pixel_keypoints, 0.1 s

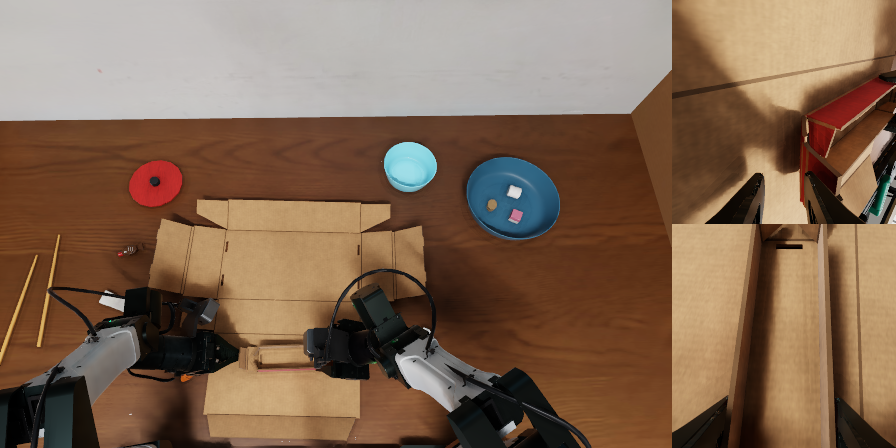R -26 253 843, -71 32 63, -4 -91 42, 47. L -194 251 835, 74 24 63, 67 -32 -67, 20. Camera 896, 1 -41 -91

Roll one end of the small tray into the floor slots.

R534683500487722501486672499 L343697500412699491400704497
